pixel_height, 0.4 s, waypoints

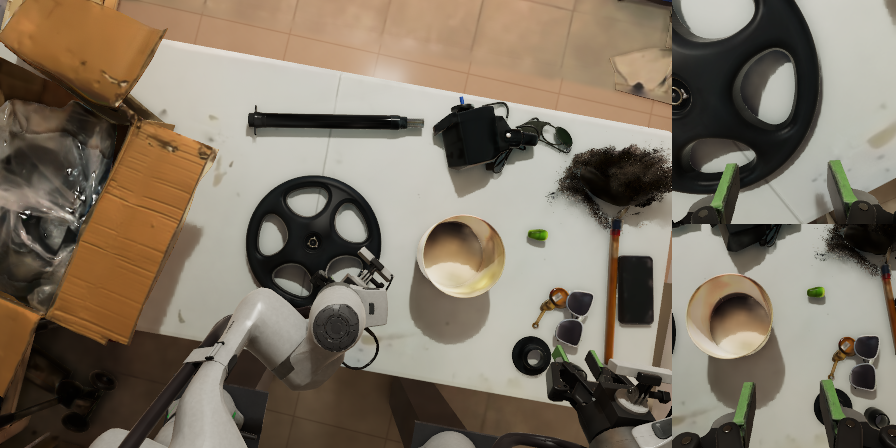R 395 779 -184, 7 86 51, 99 0 -14, 50. L 12 1026 -103, 3 100 5, 74 1 -67, 66. Camera 1194, 0 100 4, 100 0 0

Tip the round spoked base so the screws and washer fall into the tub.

R577362417499503500499 L353291125495506503501
